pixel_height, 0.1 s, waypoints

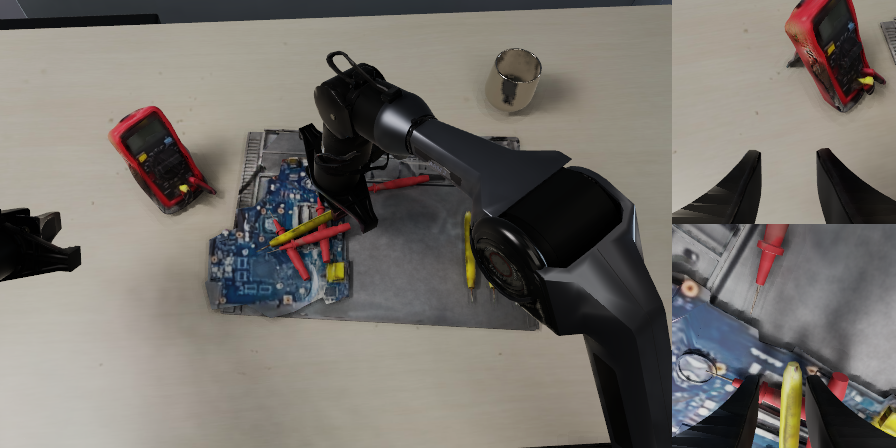R -1 676 386, -4 100 0, 49 2 -87, 25. L -327 549 290, 11 68 73, 99 0 -15, 29. Camera 715, 0 89 46, 100 0 0

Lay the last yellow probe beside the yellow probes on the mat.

R336207028501500501499 L035222166499501500501
